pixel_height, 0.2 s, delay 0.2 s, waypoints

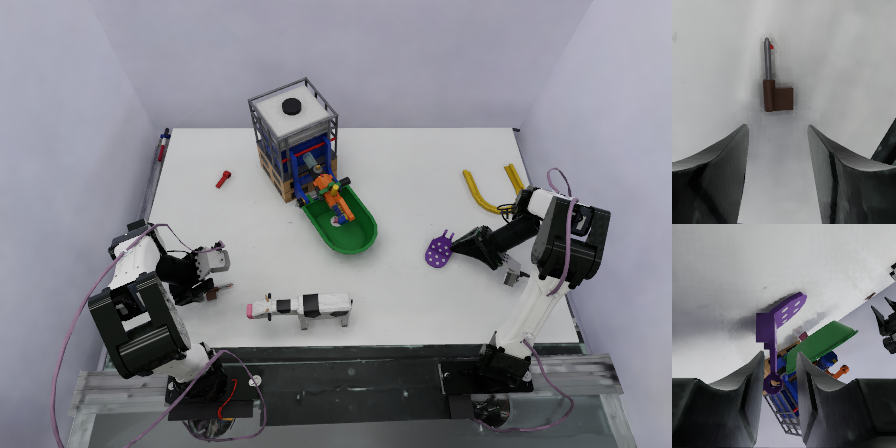R 338 935 495, -66 73 -14, -45 -54 -71, 25. L -307 927 375, 47 87 16, 32 -1 -95, 49. Camera 981, 2 86 52, 100 -2 0

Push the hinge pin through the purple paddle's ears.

R456248039502500500499 L201288053501500501501
